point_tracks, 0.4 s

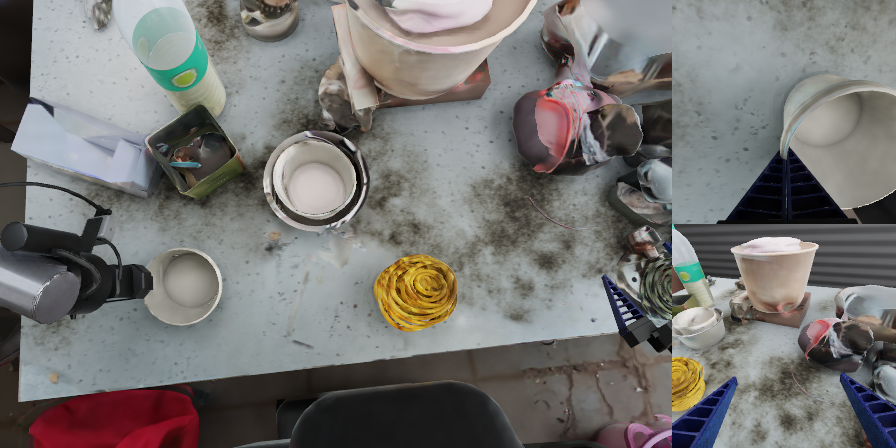R 430 57 676, -43 -77 47, 89 -44 10, 103. L -338 113 845, 16 11 98, 98 -14 -15, 3. Camera 914, 0 -22 -98
0: (706.6, 338.8, 0.620)
1: (602.9, 283.7, 0.670)
2: (675.2, 244.7, 0.682)
10: (102.1, 288.9, 0.728)
11: (151.6, 286.8, 0.844)
12: (139.7, 288.3, 0.847)

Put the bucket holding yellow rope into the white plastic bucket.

10: (97.6, 289.0, 0.715)
11: (147.8, 287.1, 0.831)
12: (137.3, 288.5, 0.834)
